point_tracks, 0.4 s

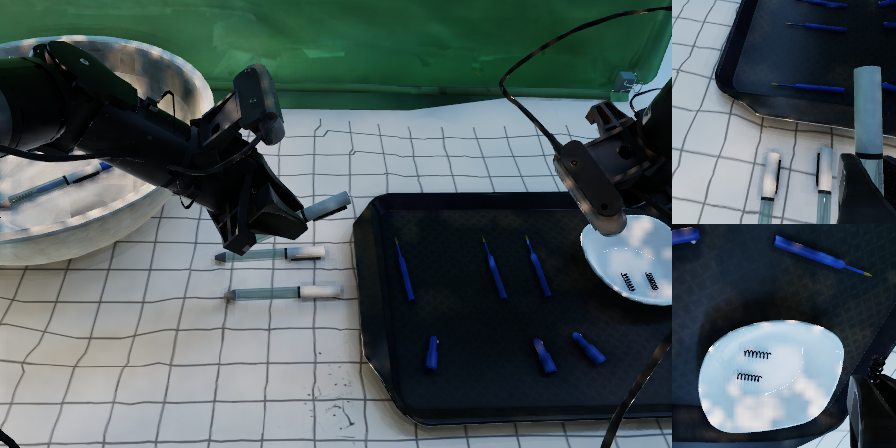R 287 -24 584, 4 41 91, -39 -83 40, 5. L -42 -7 532, 70 38 61, 20 71 -68, 13. Camera 518, 3 -67 -74
0: (667.8, 136.6, 0.475)
1: (617.9, 210.6, 0.579)
2: (603.8, 190.7, 0.589)
10: (183.6, 159.2, 0.459)
11: (294.9, 228.8, 0.521)
12: (289.6, 204.5, 0.543)

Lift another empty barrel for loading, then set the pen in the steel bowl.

0: (639.0, 108.5, 0.428)
1: (586.2, 165.5, 0.544)
2: (574.4, 148.6, 0.548)
10: (173.9, 133.5, 0.443)
11: (300.6, 186.3, 0.505)
12: (296.0, 172.1, 0.518)
